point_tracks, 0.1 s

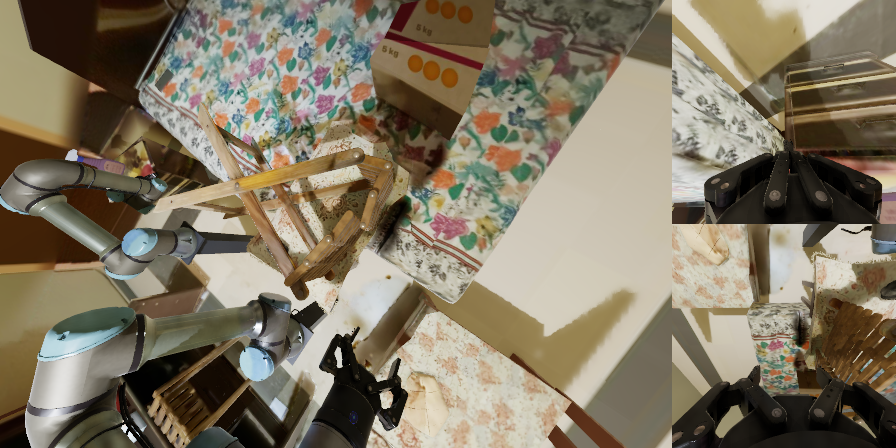R 80 237 427, 48 -32 82, -80 -55 25, 87. L -1164 -320 1403, -1 -54 84, -91 35 22, 0. Camera 1458, -27 -10 -96
0: (350.9, 405.8, 0.329)
1: (400.1, 363.9, 0.414)
2: (354.2, 326.2, 0.440)
10: (142.3, 181.6, 1.302)
11: (154.9, 175.2, 1.405)
12: (157.1, 173.9, 1.401)

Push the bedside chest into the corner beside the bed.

10: (141.3, 179.3, 1.298)
11: (153.7, 172.9, 1.401)
12: (156.0, 171.6, 1.396)
